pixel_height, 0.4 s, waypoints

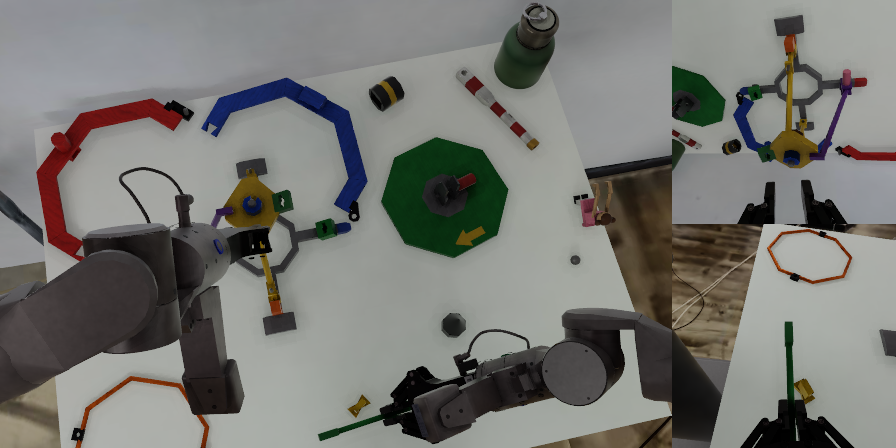R 68 900 42, -75 64 -18, -29 -8 95, 7. L -102 713 222, 13 90 42, -99 16 -4, 24. Camera 960, 0 95 31, 100 0 0

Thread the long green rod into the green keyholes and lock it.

R380367110511514528493 L243243303478457472499
